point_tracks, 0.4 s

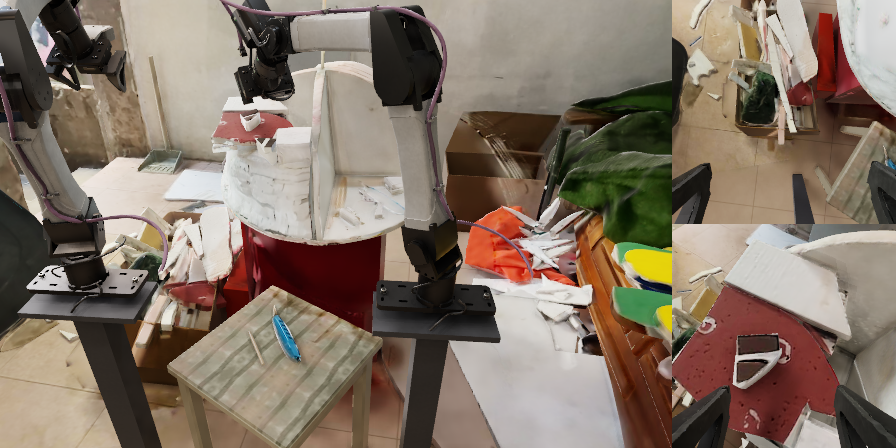R -161 -281 1032, -25 14 96, 92 -28 28, 58. L -481 -281 960, 1 50 87, 100 4 -3, 90. Camera 1158, 0 -85 -52
0: (268.1, 70.4, 0.917)
1: (244.7, 98.7, 1.021)
2: (279.3, 91.3, 1.043)
10: (69.5, 35.6, 0.855)
11: (125.5, 86.3, 0.958)
12: (72.5, 84.5, 0.961)

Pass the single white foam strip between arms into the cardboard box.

0: (293.3, 78.0, 0.908)
1: (272.0, 108.2, 1.016)
2: (304.7, 102.1, 1.032)
10: (69.5, 35.6, 0.855)
11: (125.5, 86.2, 0.958)
12: (72.5, 84.5, 0.961)
